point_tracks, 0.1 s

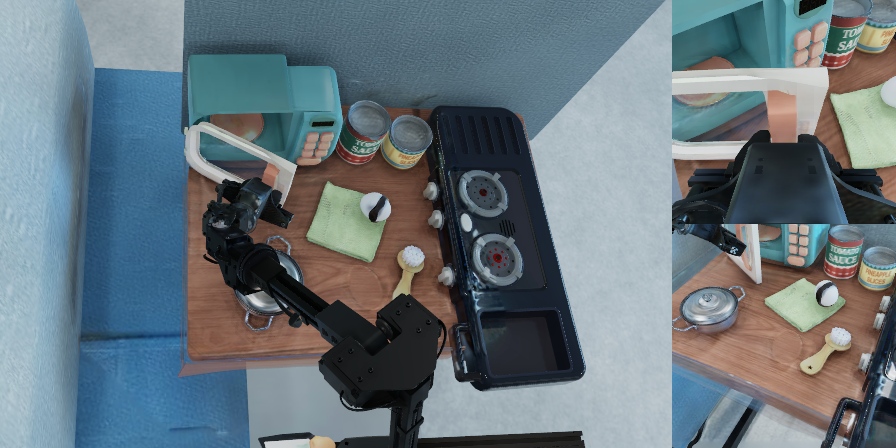R -99 -41 894, 20 -36 91, 88 47 -1, 19. Camera 886, 22 -40 -89
0: (233.3, 226.0, 0.785)
1: (250.8, 186.8, 0.894)
2: (276.2, 200.4, 0.894)

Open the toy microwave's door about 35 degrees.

0: (226.3, 228.3, 0.782)
1: (253.7, 194.0, 0.891)
2: (266.4, 201.5, 0.891)
